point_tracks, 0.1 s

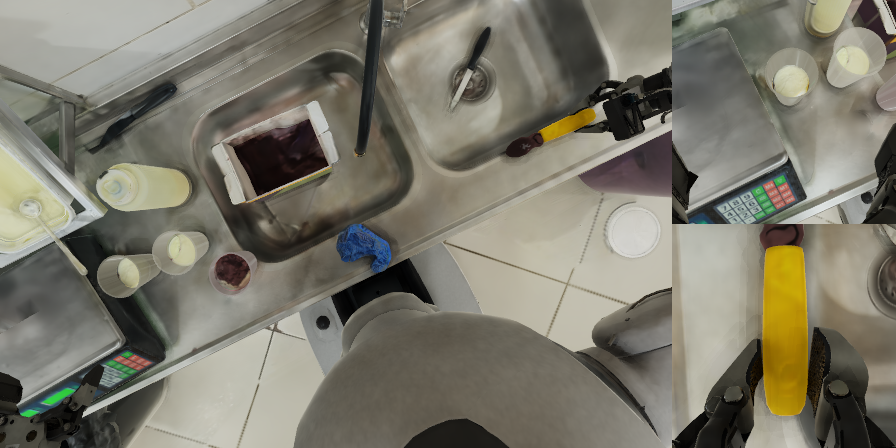R 472 -202 715, -59 19 78, -40 -91 -7, 31. L -400 201 517, -6 -83 55, 100 -8 -2, 121. Camera 889, 0 8 -100
0: (654.7, 91.9, 0.621)
1: (581.2, 133.2, 0.717)
2: (572.2, 108.9, 0.713)
10: (18.0, 467.6, 0.451)
11: (102.9, 362.3, 0.515)
12: (5.4, 369.5, 0.518)

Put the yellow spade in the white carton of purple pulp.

0: (661.2, 85.3, 0.576)
1: (579.4, 122.8, 0.671)
2: (575.5, 112.7, 0.670)
